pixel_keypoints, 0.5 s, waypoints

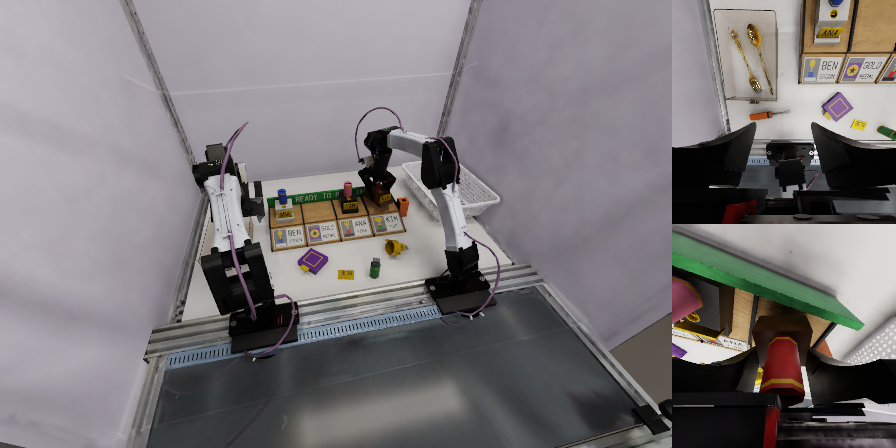R 174 -124 1111, -11 64 76, 86 -32 40, 66. L -271 -16 800, -11 22 97, 98 -14 14, 89. Camera 756, 0 -74 -68

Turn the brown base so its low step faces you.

R547418492536448517547449487 L398475500429488501387496499
